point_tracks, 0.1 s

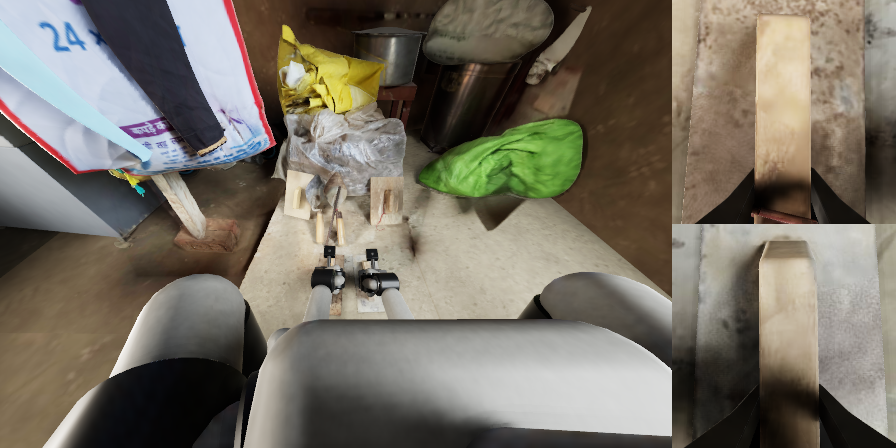R 131 215 798, -1 18 98, 100 -1 1, 24. L -24 203 788, 3 19 98, 100 4 -4, 23. Base. Camera 752, 0 -70 -72
0: (374.8, 280.2, 0.680)
1: (363.2, 277.4, 0.798)
2: (374.2, 277.3, 0.798)
10: (327.9, 277.2, 0.670)
11: (335.4, 275.3, 0.787)
12: (324.7, 274.8, 0.789)
base: (0.000, 0.000, 0.000)

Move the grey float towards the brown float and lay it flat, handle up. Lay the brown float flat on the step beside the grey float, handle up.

0: (374.7, 279.2, 0.680)
1: (360.5, 276.3, 0.798)
2: (376.7, 276.1, 0.799)
10: (327.2, 276.5, 0.671)
11: (337.3, 274.7, 0.788)
12: (321.0, 273.9, 0.790)
